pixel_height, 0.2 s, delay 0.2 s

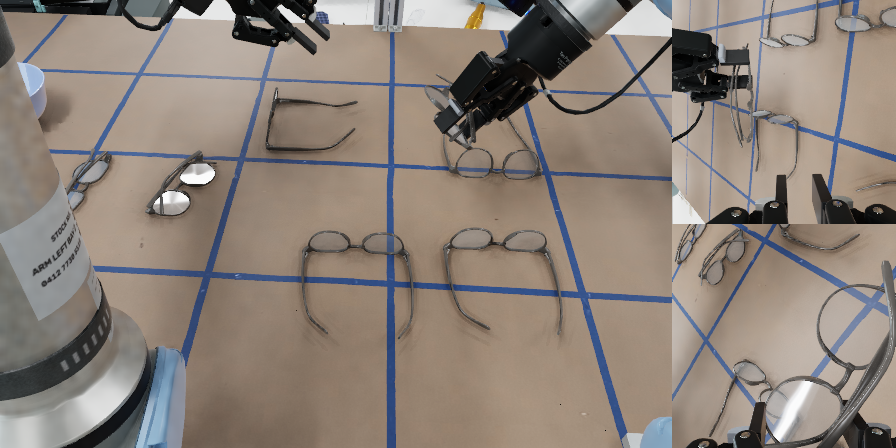R 153 415 573, -62 78 -8, 64 56 52, 53. L -24 344 666, 73 68 -3, -68 73 -6, 20. Camera 572, 1 72 70, 100 -1 0

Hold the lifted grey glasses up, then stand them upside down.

R402106177496501519459 L356051212499500500499
